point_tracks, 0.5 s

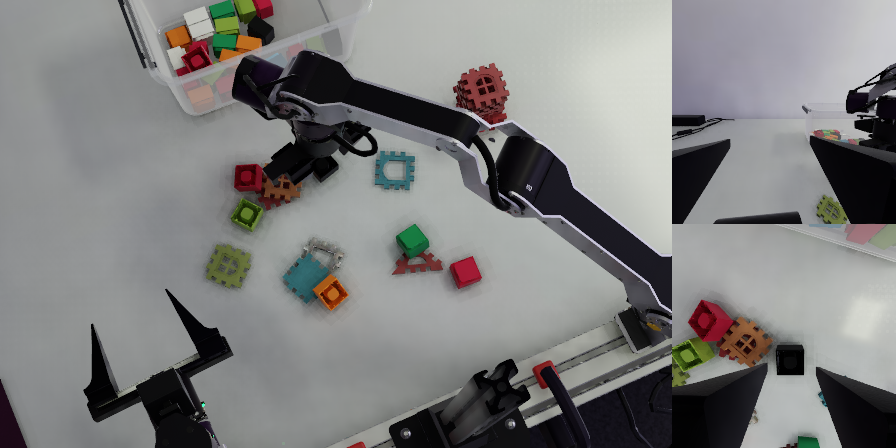R -14 -85 1415, 6 28 96, 78 -61 13, 52. L -229 105 1202, -45 -84 31, 89 -43 14, 88. Camera 1381, 0 -27 -96
0: (318.6, 127.0, 1.300)
1: (303.8, 176.6, 1.410)
2: (346.3, 143.8, 1.420)
10: (176.2, 411.9, 1.165)
11: (176.5, 295.9, 1.209)
12: (88.7, 338.3, 1.194)

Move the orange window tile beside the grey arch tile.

0: (308.8, 121.1, 1.272)
1: (289.6, 174.3, 1.381)
2: (339.6, 135.4, 1.393)
